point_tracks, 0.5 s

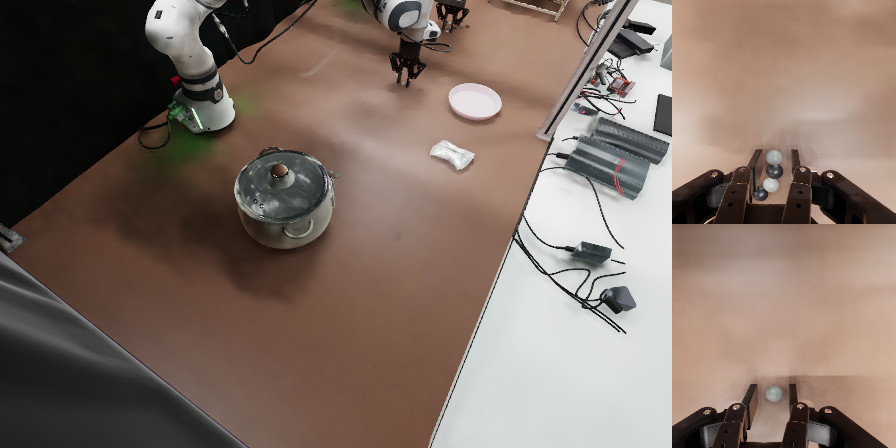R 253 -534 1350, -1 54 84, 83 47 -29, 34. L 478 -839 1546, 0 55 84, -87 -42 27, 32. Camera 855, 0 -54 -84
0: (409.5, 50.8, 1.250)
1: (397.4, 78.6, 1.358)
2: (410.2, 83.7, 1.343)
10: (455.4, -2.0, 1.445)
11: (441.9, 26.3, 1.553)
12: (453.5, 29.6, 1.539)

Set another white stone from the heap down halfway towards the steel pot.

0: (409.6, 50.9, 1.250)
1: (397.6, 78.8, 1.359)
2: (410.2, 83.8, 1.343)
10: (455.9, -0.9, 1.446)
11: (442.4, 27.4, 1.554)
12: (453.8, 30.6, 1.540)
